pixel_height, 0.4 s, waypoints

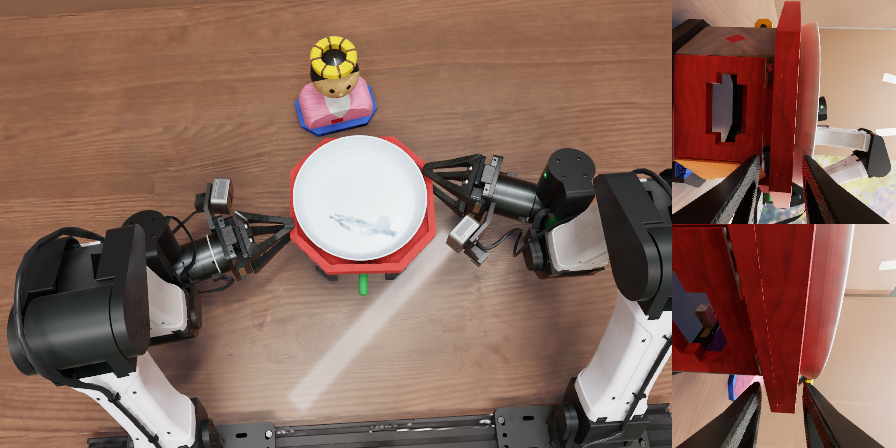R 121 747 333, -94 5 33, -4 -100 2, 29. L -82 746 252, 93 5 37, 4 -100 3, 30. Camera 850, -2 94 33, 100 2 0

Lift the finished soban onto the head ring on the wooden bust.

R430175103500500500489 L289231104501501501488
